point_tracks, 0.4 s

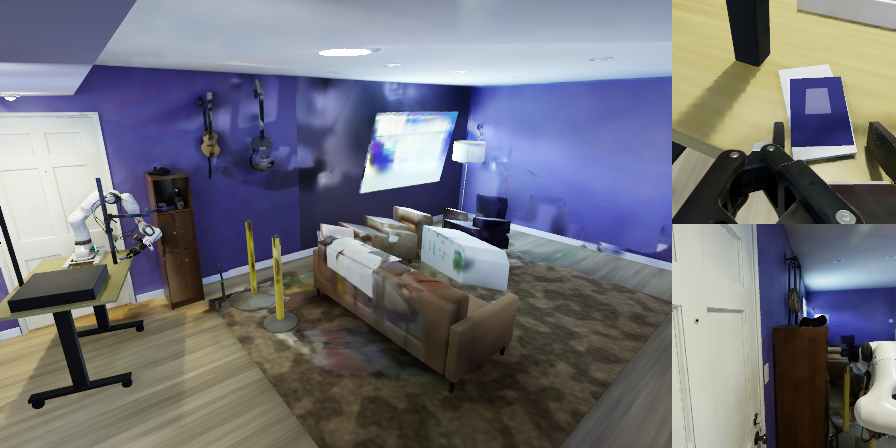R -1867 291 3166, -61 64 -46, -72 -22 66, 64. Camera 1035, 0 -95 -31
0: (139.9, 247.4, 3.221)
1: (129.9, 257.7, 3.139)
2: (126.8, 255.1, 3.194)

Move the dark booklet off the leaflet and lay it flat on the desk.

0: (139.8, 247.2, 3.221)
1: (129.3, 257.1, 3.146)
2: (127.1, 255.3, 3.184)
